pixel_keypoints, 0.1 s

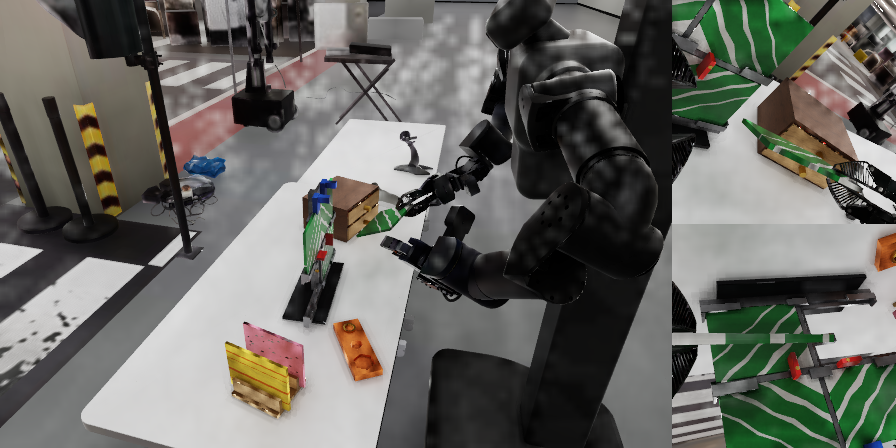R 192 -43 1315, -88 47 -1, -45 -86 -26, 7. L 135 55 1083, -39 -13 91, 77 49 40, 31. Camera 797, 0 -87 -50

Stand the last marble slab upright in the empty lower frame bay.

R596454476563492467560484469 L579542501564543503548520506
